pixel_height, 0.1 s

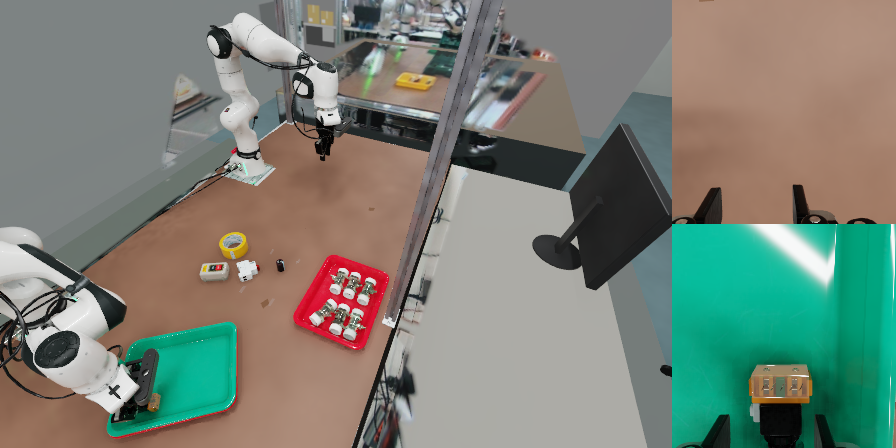R -524 911 228, 0 100 1, 23 1 -97, 54. L -37 661 1089, -1 100 0, -43 0 -90, 46. Camera 968, 1 70 71, 100 -2 0

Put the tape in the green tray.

R133383129499512500499 L325156307500500500501
